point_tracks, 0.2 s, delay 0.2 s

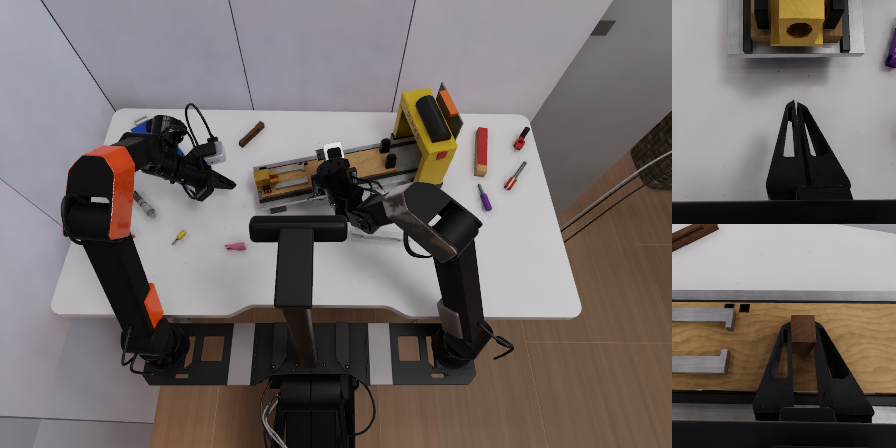R -20 -140 990, -23 -56 79, 97 -21 13, 16. L -250 -92 966, 66 20 72, 24 85 -46, 1. Camera 896, 2 -46 -89
0: (339.5, 191.5, 0.895)
1: (320.9, 168.5, 0.988)
2: (335.1, 165.7, 0.992)
10: (184.5, 170.6, 0.880)
11: (231.9, 189.2, 0.961)
12: (230.8, 182.0, 0.971)

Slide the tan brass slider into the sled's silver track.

0: (332.3, 193.0, 0.893)
1: (317.3, 169.1, 0.987)
2: (325.2, 167.5, 0.989)
10: (184.5, 170.7, 0.880)
11: (231.9, 189.3, 0.961)
12: (230.8, 182.0, 0.971)
